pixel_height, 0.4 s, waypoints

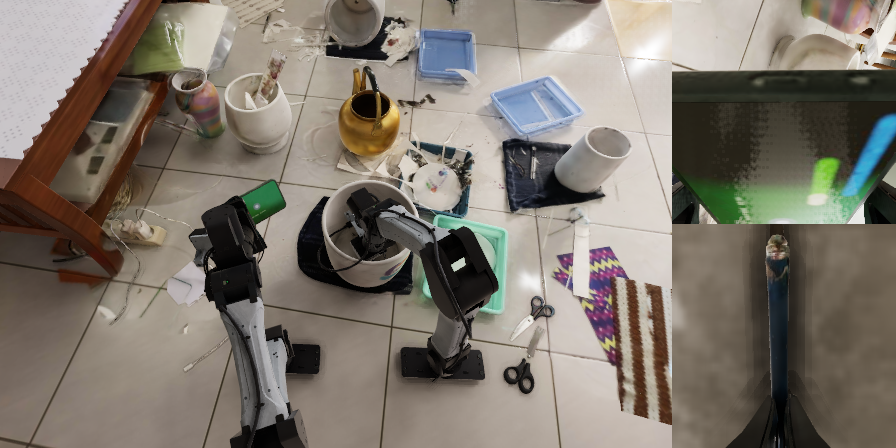R 78 932 407, -5 100 6, 86 1 51, 7. L -219 695 397, -16 52 84, -28 -84 47, 80. Camera 971, -1 88 47, 100 2 0

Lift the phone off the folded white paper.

R369254038501500499493 L242214293505501503459
